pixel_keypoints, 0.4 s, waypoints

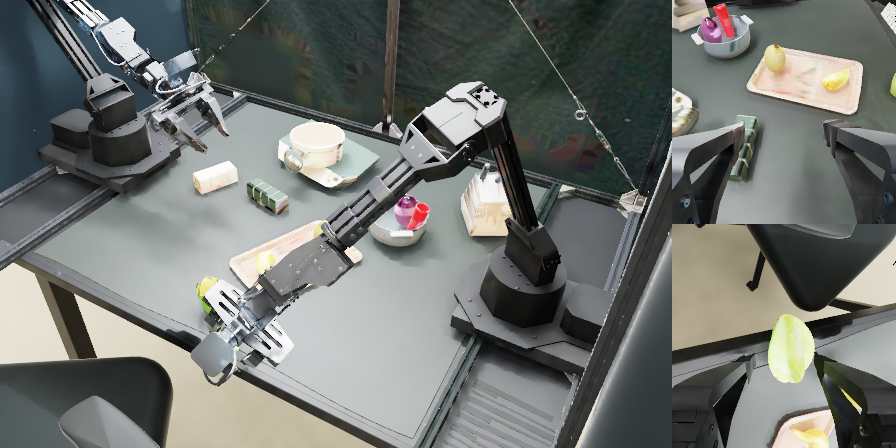R -169 195 992, -43 52 74, -75 -66 3, 54. L -239 -166 1222, 70 71 -5, -58 53 -62, 55. Camera 803, 0 -78 -62

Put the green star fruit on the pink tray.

R418635499406700499379663499 L337310500365387500392361500
